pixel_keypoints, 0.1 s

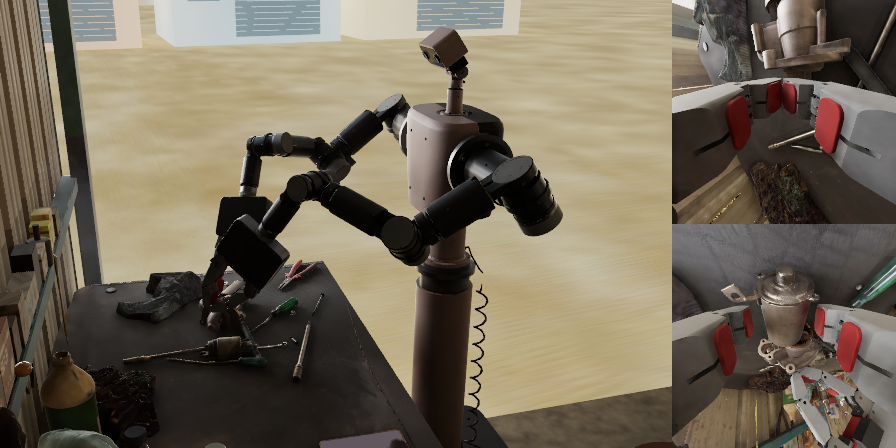R -274 181 1877, -11 96 -26, 92 0 -38, 88. L -301 202 1721, -54 67 52, 72 68 -12, 11. Base. Camera 856, 0 -94 -34

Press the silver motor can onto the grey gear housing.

R405539499381603499416605499 L400577500381629500374618500 B500500500
